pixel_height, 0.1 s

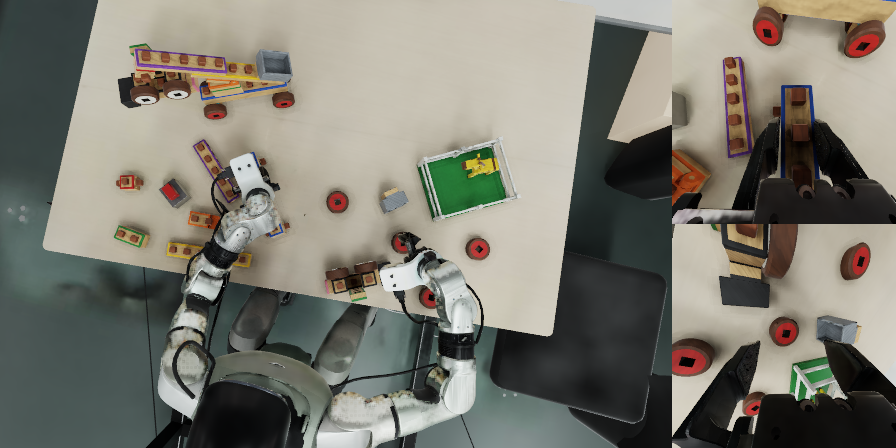R 156 854 1, -22 93 29, -30 -35 89, 71. L -180 881 182, -25 70 67, 94 0 35, 31. Camera 935, 0 100 7, 100 0 0

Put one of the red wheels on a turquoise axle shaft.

R410248075481513491501 L254171052500500500469
